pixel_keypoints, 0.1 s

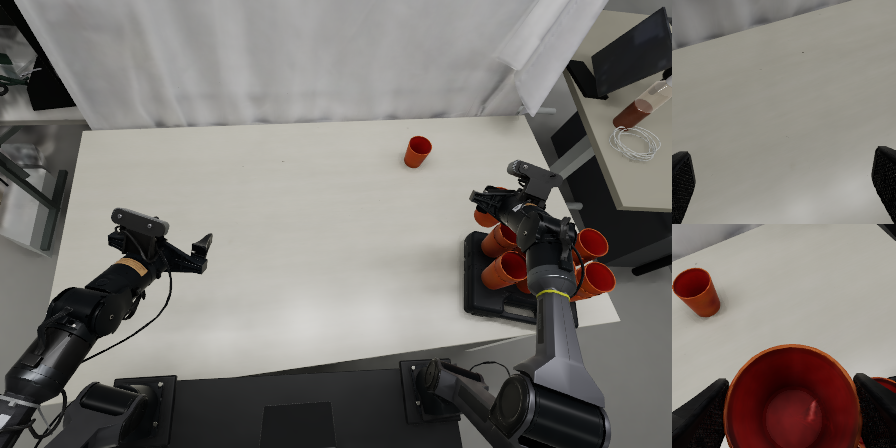R 348 -49 743, 14 -29 95, 94 34 -4, 67. L -286 16 654, 15 -44 88, 96 29 -2, 98. Camera 865, 11 -43 -90

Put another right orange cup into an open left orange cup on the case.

R717528423686494436707511432 L304567500377528500315498500
